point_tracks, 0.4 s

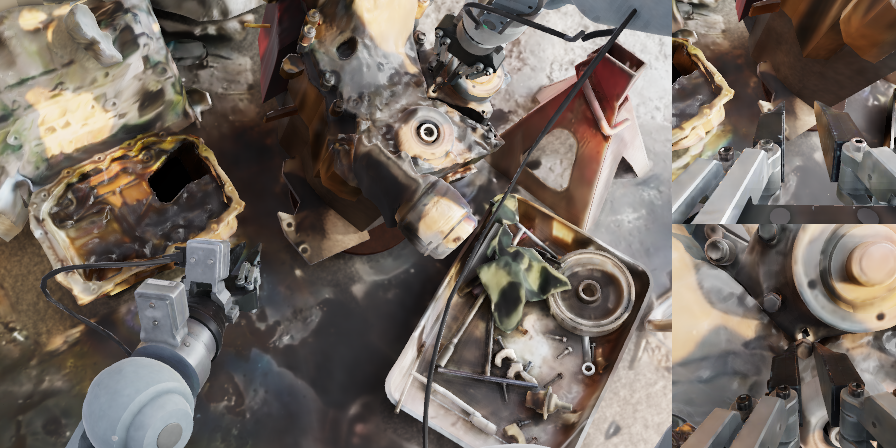R 145 -200 989, -21 23 95, 80 60 3, 13. L -108 30 904, 24 -48 84, 97 7 -24, 20. Camera 1195, 0 -40 -92
0: (475.0, 37.2, 0.875)
1: (431.6, 71.8, 0.989)
2: (450.4, 86.1, 0.989)
10: (213.4, 302.7, 0.803)
11: (265.1, 249.3, 0.899)
12: (235.5, 246.8, 0.909)

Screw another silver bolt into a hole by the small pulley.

0: (471.1, 42.9, 0.888)
1: (432.3, 79.2, 1.002)
2: (443.7, 87.9, 1.002)
10: (196.1, 318.7, 0.833)
11: (245.0, 275.6, 0.939)
12: (217.2, 278.8, 0.949)
